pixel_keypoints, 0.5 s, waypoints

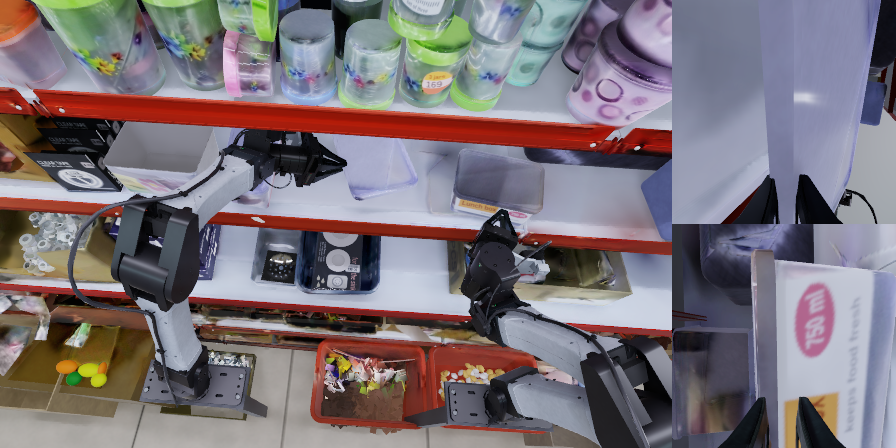R 344 -13 791, 46 -73 50, -3 56 83, 16. L 7 -129 826, 90 3 44, 39 -54 -75, 12. Camera 743, 3 -49 -87

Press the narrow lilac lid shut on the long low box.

R650555493670477488661495495 L448399483504402486500411476
